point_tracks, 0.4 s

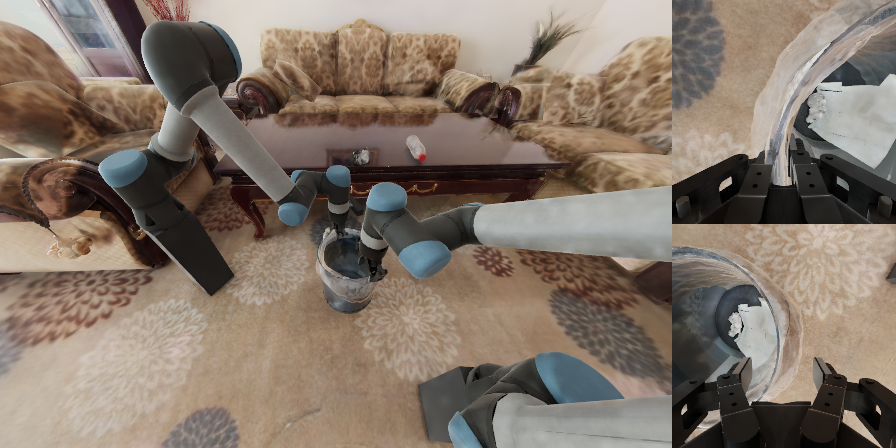R 95 141 610, -3 68 73, 38 69 -62, 55. L 11 56 814, 1 74 67, 38 62 -69, 5. Camera 957, 1 -71 -70
0: (373.2, 246.1, 0.522)
1: (361.0, 259.7, 0.633)
2: (372.5, 279.8, 0.586)
10: (338.8, 215.1, 0.734)
11: (340.0, 239.6, 0.805)
12: (337.6, 235.5, 0.823)

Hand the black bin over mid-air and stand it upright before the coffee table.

0: (368.9, 261.4, 0.571)
1: (358.4, 271.6, 0.682)
2: (368.8, 291.0, 0.635)
10: (338.8, 215.1, 0.734)
11: (339.8, 239.2, 0.807)
12: (337.8, 235.9, 0.821)
